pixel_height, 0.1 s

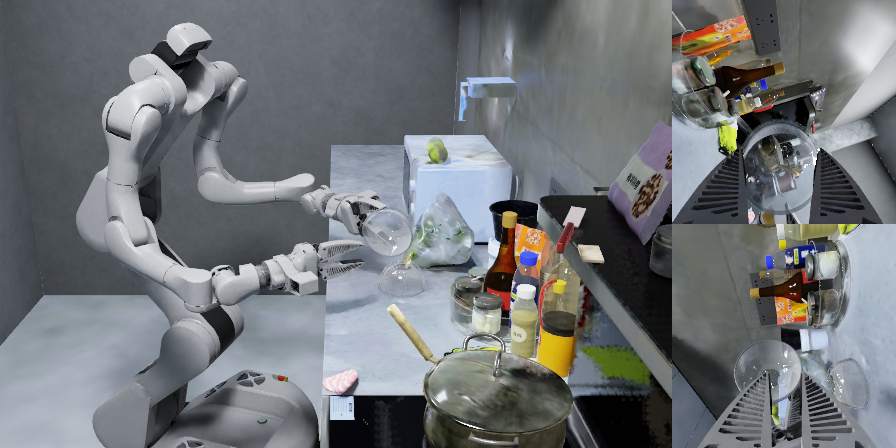R 52 689 1677, 90 -6 44, 1 99 10, 39. L 128 649 1770, 53 -8 -84, -29 -95 -9, 96. Camera 864, 0 34 94, 100 0 0

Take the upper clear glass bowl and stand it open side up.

R360256166511498504501 L385226216492501502460
